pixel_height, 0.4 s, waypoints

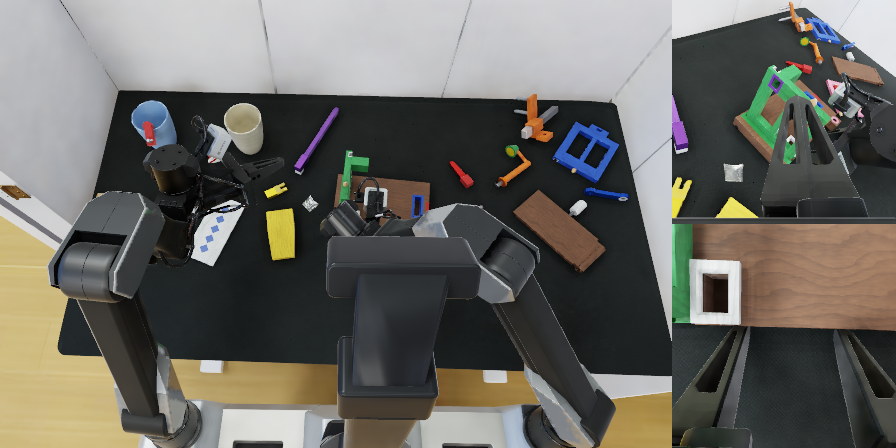R 65 945 380, 7 83 55, 99 -1 -11, 56. L -110 745 431, 86 16 49, 51 -40 -76, 0. Camera 968, -1 92 39, 100 1 0

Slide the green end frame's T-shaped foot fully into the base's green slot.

R372229025503502502499 L277164223
